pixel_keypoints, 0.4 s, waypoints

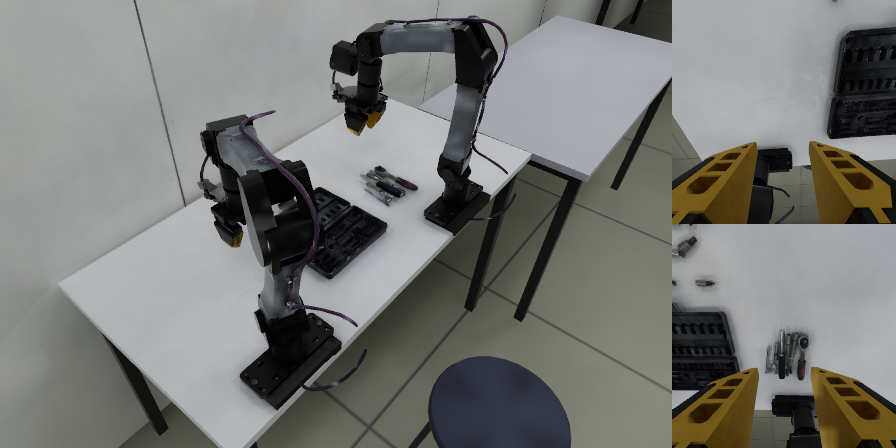R 73 -258 1315, -6 72 69, 65 -49 58, 48. L -181 21 1001, -1 71 70, 69 -50 52, 48. Camera 854, 0 -74 -67

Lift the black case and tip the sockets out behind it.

done
